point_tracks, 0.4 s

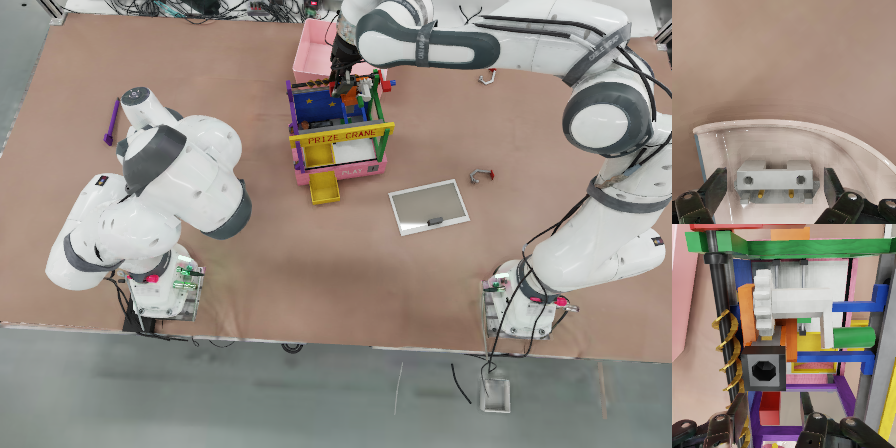R -5 -368 958, -26 34 90, 18 94 -30, 45. L -507 -167 1177, -7 40 91, -75 -63 22, 78. Camera 1090, 1 -32 -95
0: (347.4, 51.6, 0.850)
1: (332.2, 76.5, 0.968)
2: (336.4, 96.5, 0.948)
10: (168.9, 151.7, 1.068)
11: (172.1, 164.4, 1.188)
12: (191.7, 182.1, 1.166)

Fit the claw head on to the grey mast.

0: (346.4, 50.2, 0.849)
1: (331.5, 75.2, 0.967)
2: (335.5, 95.1, 0.948)
10: (168.6, 152.0, 1.067)
11: (171.8, 164.6, 1.188)
12: (191.5, 182.4, 1.166)
